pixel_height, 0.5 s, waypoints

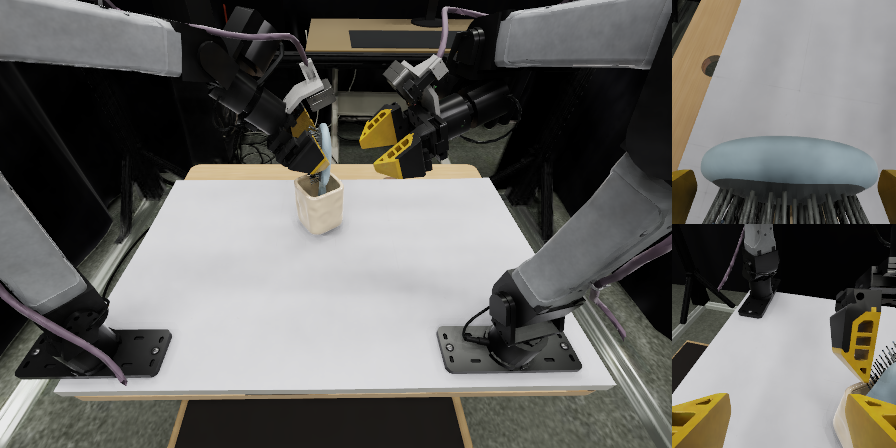R 58 238 389, -91 33 -25, -27 1 96, 58. L -31 289 485, 72 68 13, 21 -3 -98, 94. Camera 473, 1 70 71, 100 -1 0

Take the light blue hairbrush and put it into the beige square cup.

R375152235499501499501 L280120241501501499500
